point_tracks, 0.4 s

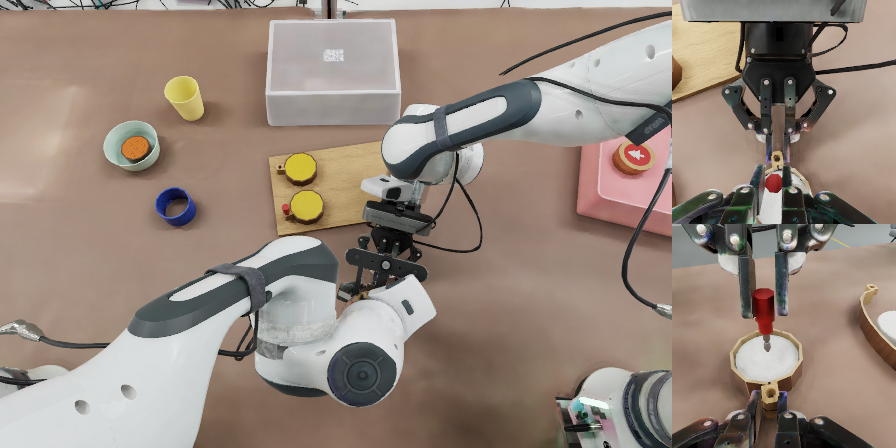R 88 115 864, -23 94 24, -96 -26 10, 14. L 78 121 775, 14 -12 98, 96 26 -10, 13. Camera 867, 0 -37 -93
0: (394.5, 224.8, 0.836)
1: (387.4, 282.6, 0.863)
2: (371.1, 278.1, 0.866)
10: (375.4, 311.4, 0.657)
11: (387.3, 293.0, 0.774)
12: (369.7, 288.0, 0.777)

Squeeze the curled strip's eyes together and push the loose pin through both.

0: (395.1, 225.2, 0.835)
1: (384.7, 282.2, 0.863)
2: (375.1, 279.5, 0.865)
10: (377.4, 303.5, 0.667)
11: (385.4, 285.5, 0.784)
12: (374.9, 282.6, 0.786)
